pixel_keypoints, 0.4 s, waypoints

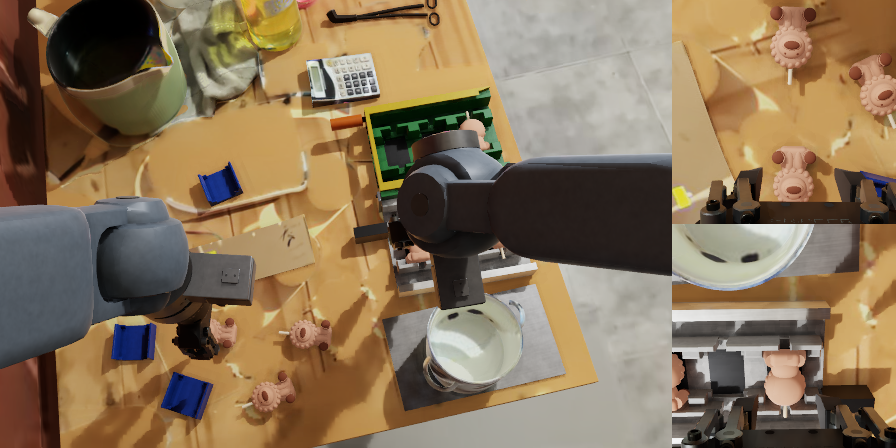R 110 14 836, 2 11 99, -99 16 1, 43. L -150 131 813, 7 35 93, -5 93 -35, 56. Camera 868, -7 -35 -93

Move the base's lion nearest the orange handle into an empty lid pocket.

R590506561602512552558524553 L357619500380700499387607501
